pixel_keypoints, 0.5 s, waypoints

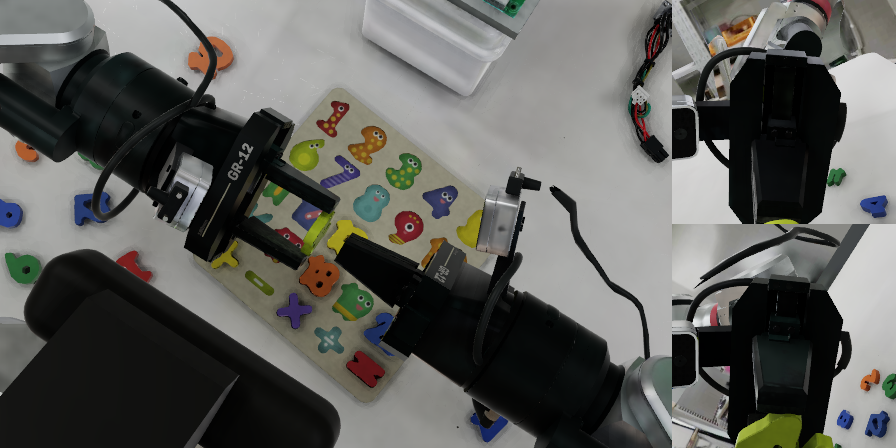R 16 26 643, -85 -52 10, 27 -26 93, 0. L -23 1 647, 85 52 -9, -48 83 27, 38. Camera 826, 0 -18 -98

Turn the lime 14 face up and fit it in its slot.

R691638562553548596564528586 L339380499455539497485460502
